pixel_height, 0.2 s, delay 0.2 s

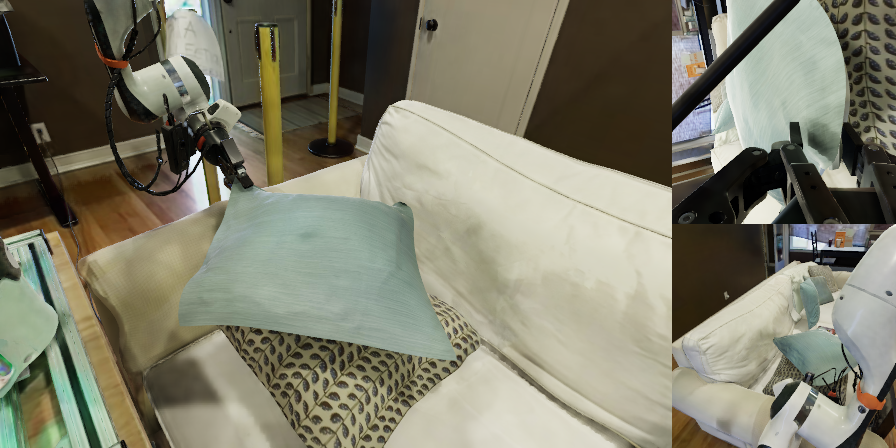R -170 390 691, 60 35 -72, -14 93 33, 33. Camera 848, 3 56 83, 100 -5 0

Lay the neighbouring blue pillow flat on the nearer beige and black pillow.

R246195444498499499473
